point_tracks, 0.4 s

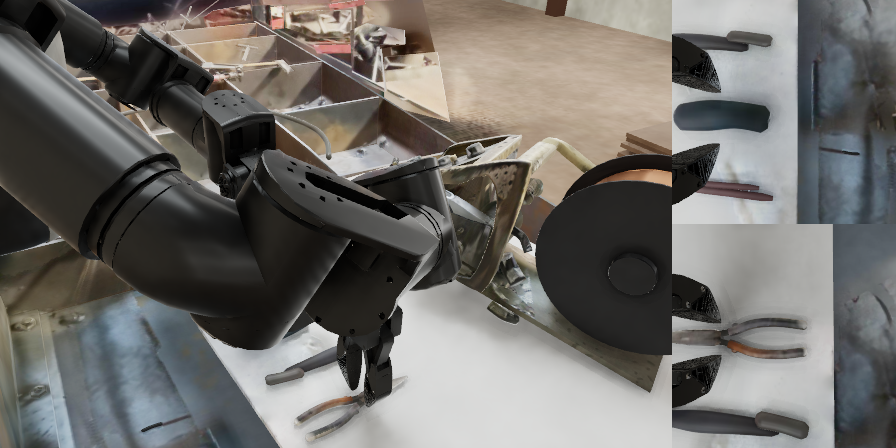R 37 235 813, -2 87 50, -56 -42 72, 34. L -102 148 916, -1 85 53, -54 -45 71, 54. Camera 641, 0 -86 -52
0: (365.7, 325.1, 0.753)
1: (373.8, 404.5, 0.794)
2: (351.1, 380.2, 0.832)
10: (267.2, 255.3, 0.853)
11: (260.6, 304.8, 0.943)
12: (282.4, 331.4, 0.890)

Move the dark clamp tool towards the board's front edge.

0: (366.9, 316.4, 0.744)
1: (375.6, 397.4, 0.784)
2: (352.2, 372.8, 0.824)
10: (271.2, 227.7, 0.882)
11: (254.3, 276.8, 0.976)
12: (297.1, 305.4, 0.912)
